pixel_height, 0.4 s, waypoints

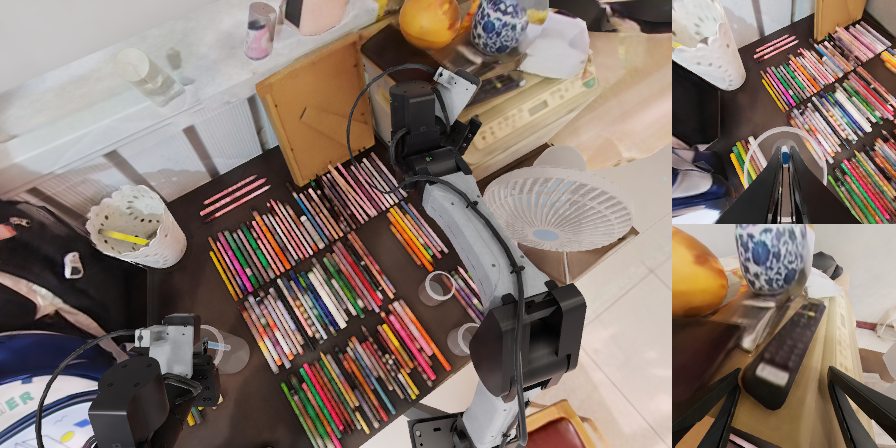R 213 538 447, 58 33 75, 80 -2 -60, 81. L -214 594 39, -2 74 68, 100 1 1, 9. Camera 793, 0 93 38, 100 0 0

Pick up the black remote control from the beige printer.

R458105262504516501492 L199346199500500500494
